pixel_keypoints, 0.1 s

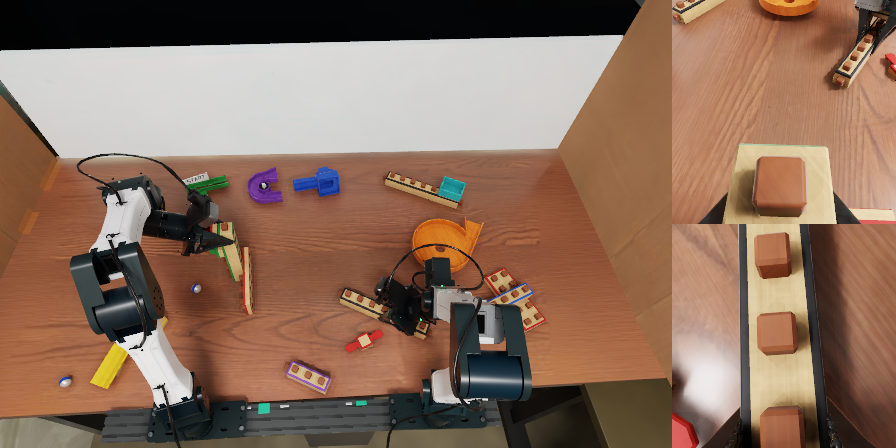R 121 219 995, -59 25 77, 42 -72 55, 32. L -244 26 911, 86 17 49, 15 82 -55, 32. Camera 964, 0 -56 -83

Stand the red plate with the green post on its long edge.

R587629500547638509551628491 L337503506394519511394508491
